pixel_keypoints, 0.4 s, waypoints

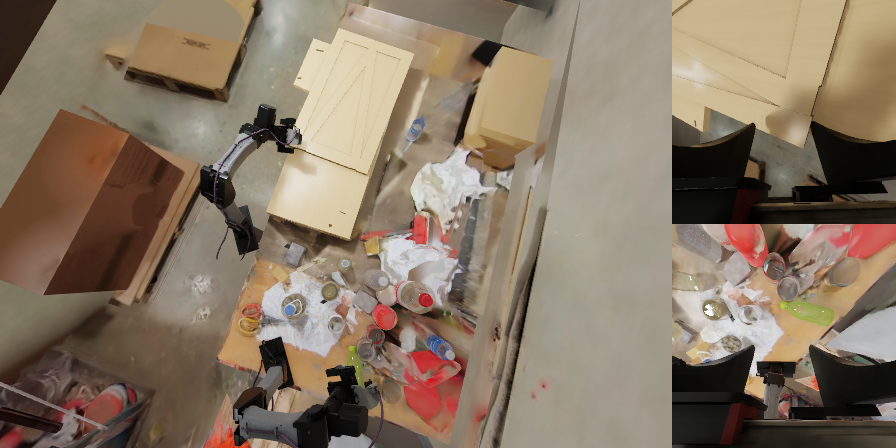R 28 520 868, 44 -1 90, 31 94 -14, 87. L -187 -386 1162, 71 -10 70, -11 96 25, 87. Camera 1239, 0 -16 -99

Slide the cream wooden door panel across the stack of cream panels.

R492766500503708500514757500 L433344508456364512456325500
